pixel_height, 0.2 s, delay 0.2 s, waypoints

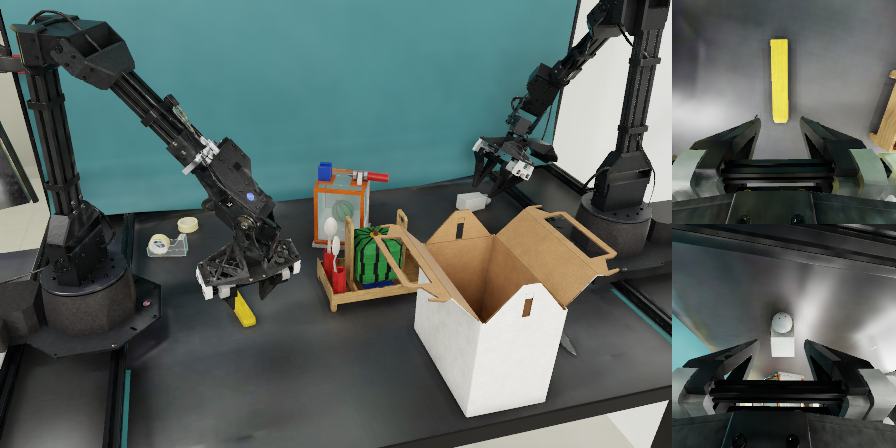R 339 584 1193, -43 88 -20, 41 0 -91, 53. L -142 572 767, -17 93 33, 88 -1 47, 45. Camera 627, 0 49 87, 100 0 0

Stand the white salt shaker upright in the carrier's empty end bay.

R482194032501498500501 L247297055499499499501
